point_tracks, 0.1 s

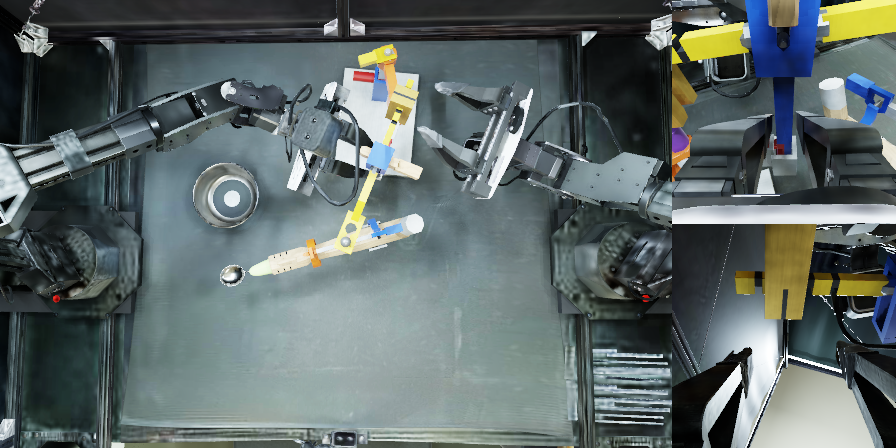R 123 -141 572, -91 -37 -20, -37 93 -3, 50. L 56 -84 656, 88 34 34, -37 93 4, 16. Camera 855, -2 -8 -100
0: (516.0, 148.9, 0.596)
1: (445.7, 84.4, 0.573)
2: (425.5, 136.3, 0.570)
10: (298.9, 130.7, 0.616)
11: (370.4, 177.1, 0.657)
12: (380.0, 153.4, 0.655)

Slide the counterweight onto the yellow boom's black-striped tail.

0: (526.1, 157.2, 0.615)
1: (456.0, 95.9, 0.598)
2: (435.7, 151.0, 0.597)
10: (298.7, 130.9, 0.617)
11: (367.4, 183.9, 0.658)
12: (382.5, 146.7, 0.656)
